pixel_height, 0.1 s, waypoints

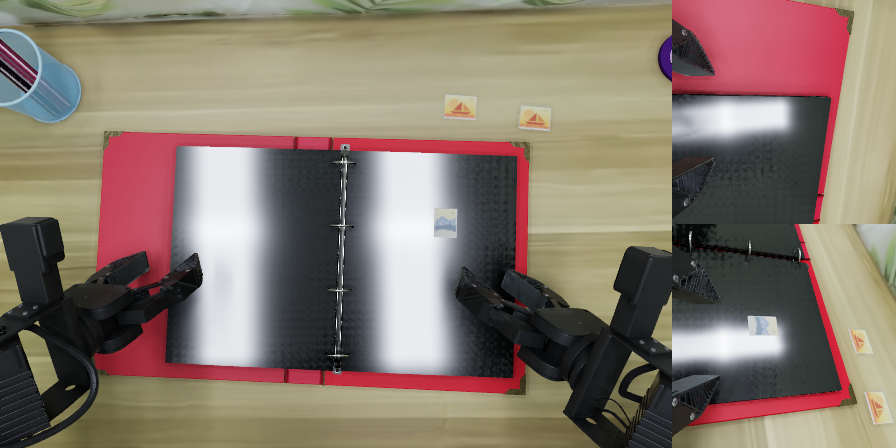R 154 668 -28, -42 79 45, 87 48 -4, 66. L -235 675 -8, 29 86 42, 95 -30 -4, 74. Camera 720, -4 100 6, 100 4 0

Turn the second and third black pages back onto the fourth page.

R477266044501500502501 L184262040501501501503
